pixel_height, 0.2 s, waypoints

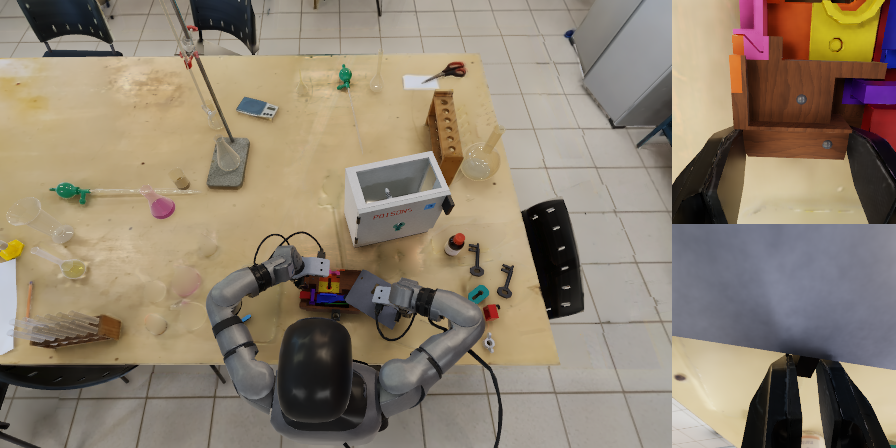R 190 995 215, 17 98 -7, 33 1 94, 12. L -99 990 316, 20 98 1, -4 2 -100, 53. Camera 1024, -1 90 44, 100 1 0

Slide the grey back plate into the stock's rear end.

R396309032503495505488 L315282036498511494487
